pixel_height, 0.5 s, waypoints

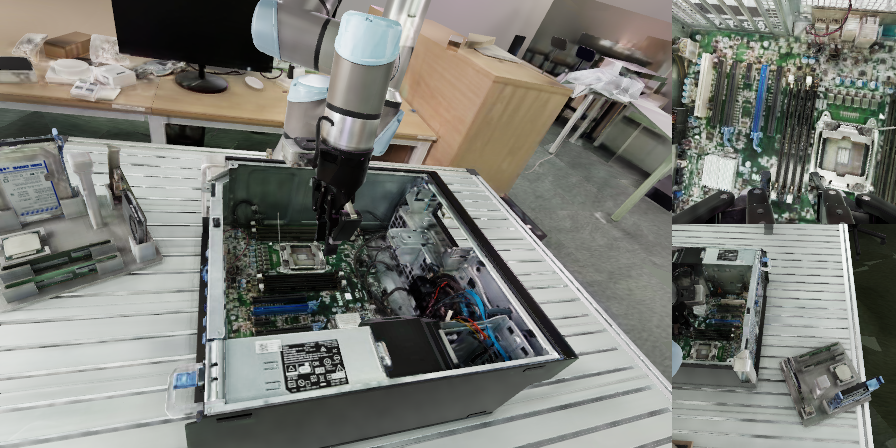R 75 385 411, 4 99 -16, -36 16 92, 33. Camera 506, 15 63 76, 97 -23 0

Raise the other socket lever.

R342239128499500500499
